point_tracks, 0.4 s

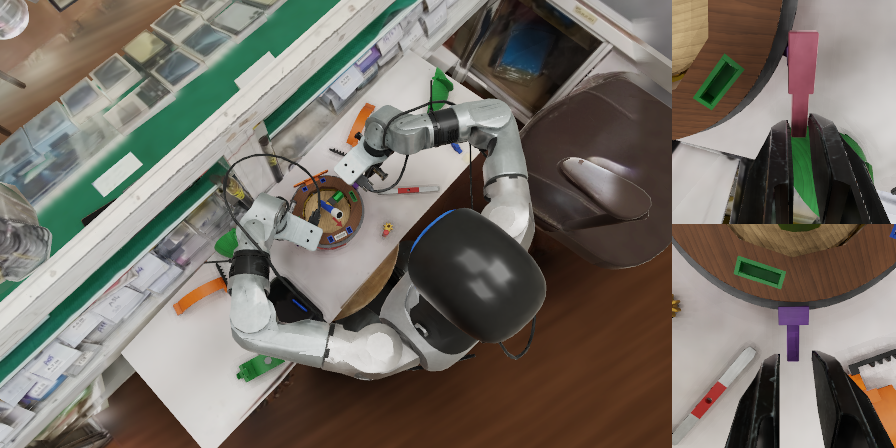R 58 -108 881, -18 40 90, -70 -70 17, 16. L -117 19 866, 0 23 97, -36 91 -22, 8. Camera 919, 0 -24 -97
0: (377.6, 141.9, 0.773)
1: (368.6, 179.6, 0.878)
2: (356.9, 168.5, 0.885)
10: (272.7, 219.4, 0.749)
11: (278.6, 239.2, 0.863)
12: (283.6, 227.2, 0.869)

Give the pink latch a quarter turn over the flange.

0: (377.5, 142.0, 0.773)
1: (368.6, 179.7, 0.878)
2: (356.8, 168.5, 0.885)
10: (271.0, 225.0, 0.748)
11: (280.1, 242.8, 0.862)
12: (280.5, 233.6, 0.867)
